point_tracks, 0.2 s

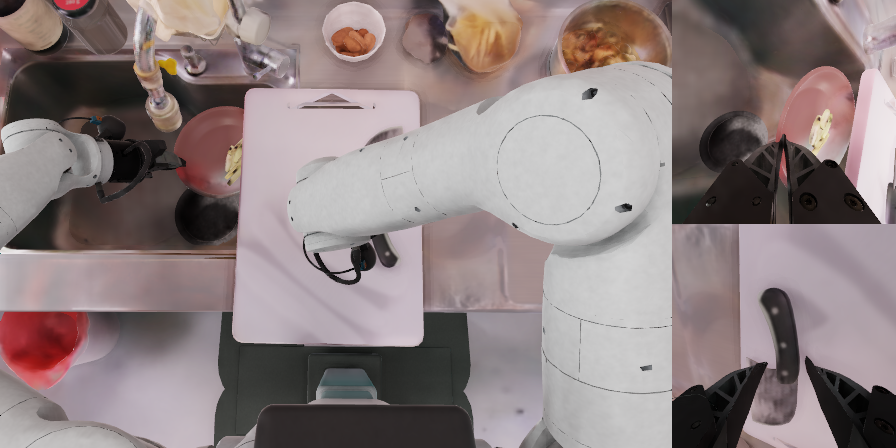R 64 -5 823, 27 5 96, -95 17 26, 50. L -295 -116 924, 52 -8 85, 79 -32 -52, 3. Camera 861, -1 -21 -98
0: (357.7, 216.2, 0.708)
1: (394.4, 217.2, 0.814)
2: (353.8, 224.5, 0.832)
10: (122.8, 160.8, 0.823)
11: (183.5, 160.0, 0.918)
12: (175.6, 164.7, 0.931)

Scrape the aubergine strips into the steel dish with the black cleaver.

0: (357.3, 214.0, 0.694)
1: (394.6, 215.3, 0.800)
2: (353.0, 222.8, 0.818)
10: (122.8, 161.0, 0.823)
11: (182.9, 160.4, 0.919)
12: (176.2, 164.5, 0.930)
